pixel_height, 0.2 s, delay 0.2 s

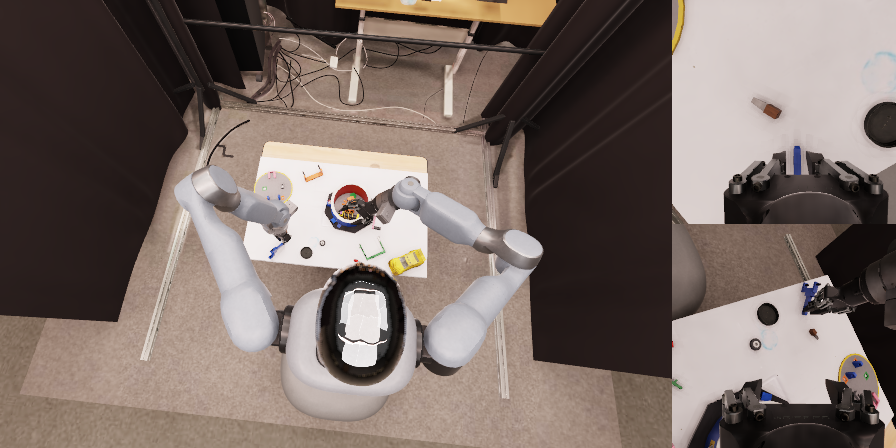R 54 1194 422, -63 78 1, -67 -55 51, 69. L -210 1375 373, -6 100 -8, 78 0 -63, 23. Camera 1400, 1 95 31, 100 -1 0

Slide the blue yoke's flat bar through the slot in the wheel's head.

R346217206500500500501 L283243016500500500501
